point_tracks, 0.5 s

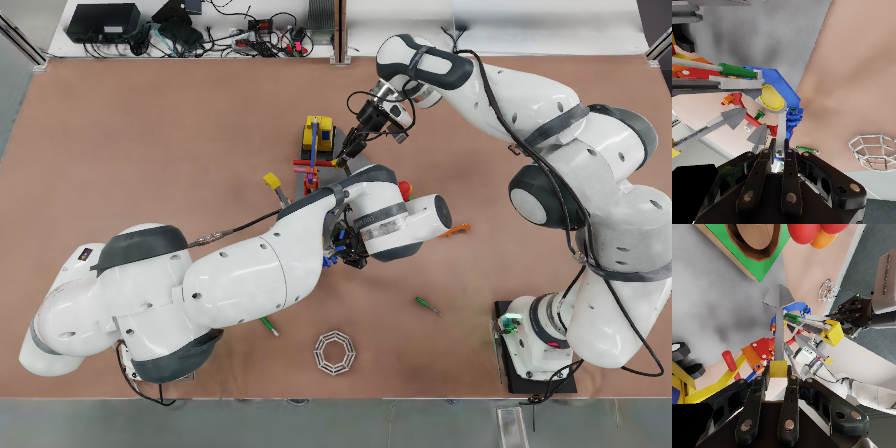R 12 -176 962, -59 73 35, 8 48 -87, 26. L -9 73 920, -60 26 75, 48 87 8, 13. Camera 1058, 0 -34 -94
0: (367.4, 124.1, 0.920)
1: (339.7, 157.5, 0.982)
2: (341.2, 162.9, 0.942)
10: (362.6, 241.3, 0.829)
11: (335.6, 256.9, 0.921)
12: (329.6, 246.0, 0.919)

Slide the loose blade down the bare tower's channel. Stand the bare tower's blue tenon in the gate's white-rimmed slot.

0: (367.3, 124.2, 0.920)
1: (340.0, 159.1, 0.970)
2: (340.7, 161.4, 0.953)
10: (362.0, 245.0, 0.832)
11: (334.1, 256.7, 0.925)
12: (330.7, 250.0, 0.924)
